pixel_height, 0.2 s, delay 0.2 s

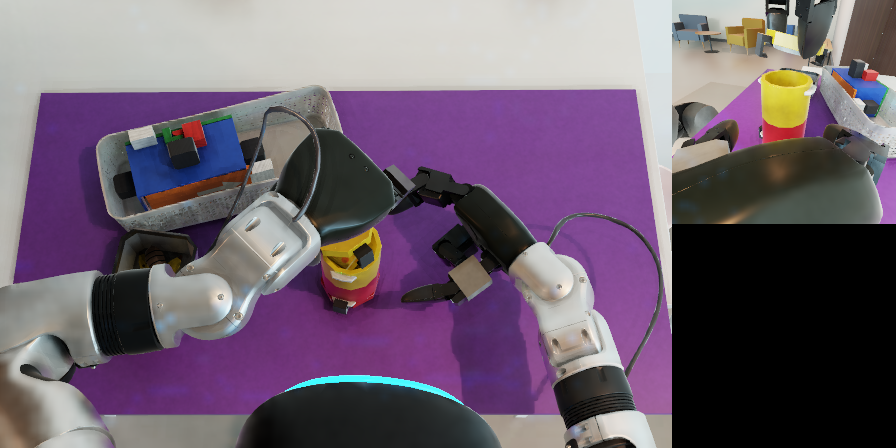R 48 777 283, -97 13 -21, -22 -5 97, 78, tips -33 35 136, -37 127 128, -56 41 57. L -1 705 274, -1 100 7, 79 -3 61, 55, tips 7 51 133, 7 116 137, 44 42 57. Camera 855, -1 93 37, 100 1 0

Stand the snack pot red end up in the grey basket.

R360257072500496499506t500501500i500499500 L346232151500500500457t500500500i500500500m500500500
